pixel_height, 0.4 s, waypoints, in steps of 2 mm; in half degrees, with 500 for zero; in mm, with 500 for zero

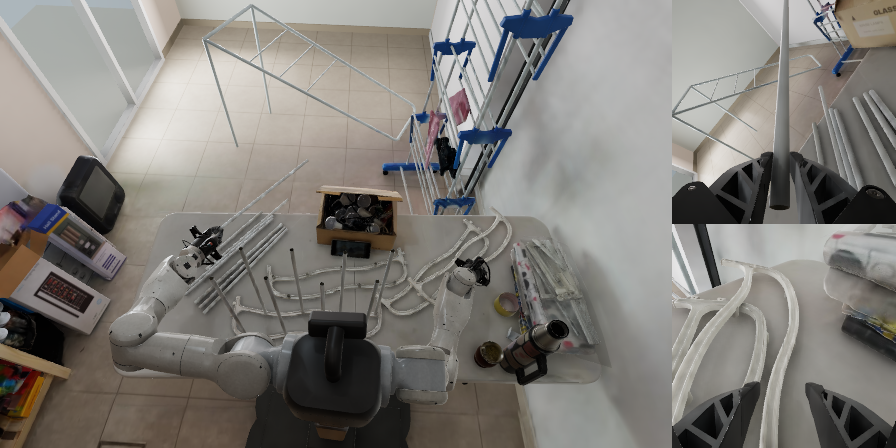R 590 1304 679, 59 55 59, 70 0 -71, 36. L -425 1144 742, 28 40 87, 57 66 -49, 12. Camera 1379, 1 83 56, 100 -1 0

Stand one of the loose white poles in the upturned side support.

R477267038500500500501 L222175229561539553488
